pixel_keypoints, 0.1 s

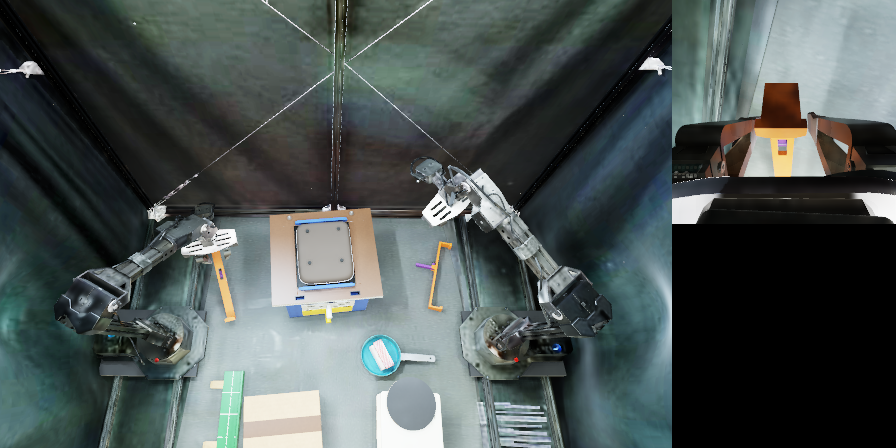R 259 -16 1047, -11 30 95, -78 56 -27, 23. L -352 104 1226, -2 44 90, 96 -23 14, 40. Camera 1238, 2 -45 -90

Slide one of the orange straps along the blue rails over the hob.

R612468504599488502589500502 L372529504395548504372557503
